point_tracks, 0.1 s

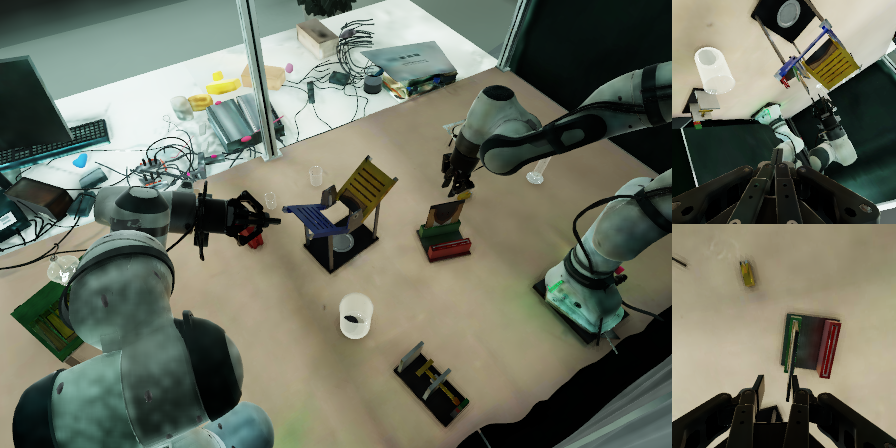R 339 -105 1261, -9 57 82, 34 79 -51, 34. L -140 -6 958, 91 8 41, 0 -98 18, 0. Camera 1154, 0 -60 -80
0: (462.2, 161.5, 1.163)
1: (444.6, 182.6, 1.275)
2: (453.2, 195.9, 1.248)
10: (221.1, 216.9, 0.909)
11: (274.9, 217.0, 0.960)
12: (274.7, 225.8, 0.956)

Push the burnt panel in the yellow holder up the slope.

0: (460.5, 158.8, 1.158)
1: (439.7, 180.3, 1.267)
2: (450.0, 193.4, 1.242)
10: (237.4, 201.6, 0.917)
11: (286.7, 207.6, 0.983)
12: (285.8, 216.0, 0.979)
